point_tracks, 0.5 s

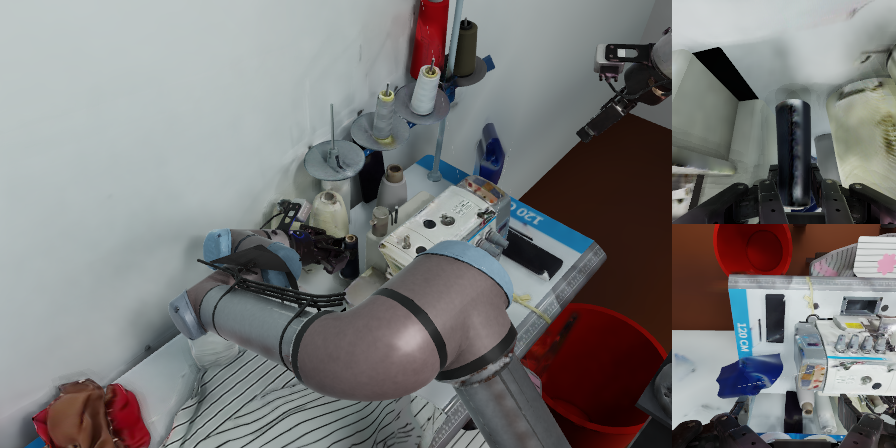R 447 -172 1058, -32 40 86, -68 53 -51, 88. L 21 50 1283, 76 1 65, -53 -59 62, 34. Camera 1038, 0 -72 -70
0: (644.7, 84.1, 0.955)
1: (606.3, 111.7, 1.085)
2: (577.6, 139.6, 1.030)
10: (300.9, 248.7, 1.204)
11: (339.2, 240.1, 1.299)
12: (353.0, 255.7, 1.266)

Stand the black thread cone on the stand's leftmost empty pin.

10: (298.2, 204.4, 1.055)
11: (331.2, 193.2, 1.159)
12: (339.7, 197.4, 1.150)
